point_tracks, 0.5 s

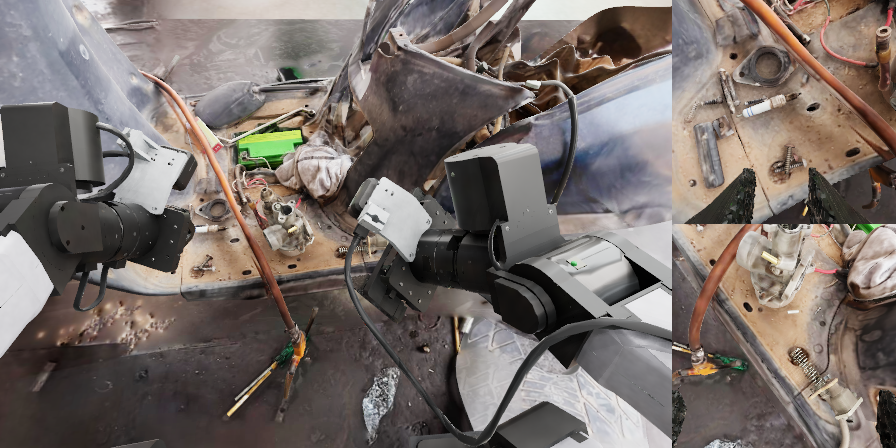R 44 33 479, -58 0 81, 49 -80 34, 92. L -201 7 498, 12 -1 99, 95 27 -12, 29. Camera 556, 4 -51 -86
0: (453.2, 258.4, 0.381)
1: (350.5, 290.4, 0.460)
2: (392.5, 214.5, 0.498)
10: (112.9, 231.7, 0.379)
11: (195.3, 234.6, 0.496)
12: (160.6, 224.1, 0.501)

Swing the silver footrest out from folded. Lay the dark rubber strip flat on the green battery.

0: (583.1, 277.2, 0.358)
1: (490.5, 311.6, 0.471)
2: (524.7, 226.8, 0.483)
10: (105.9, 215.4, 0.429)
11: (165.0, 245.6, 0.544)
12: (128.8, 243.5, 0.541)
